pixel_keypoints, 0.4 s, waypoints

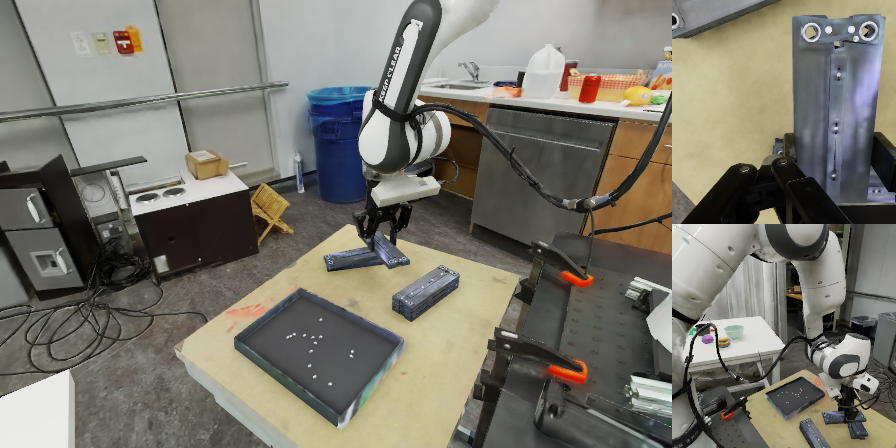R 108 47 818, 5 89 45, -94 20 -29, 53. Camera 398, -4 -88 -47

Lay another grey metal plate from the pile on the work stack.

R563461450563529459558539451
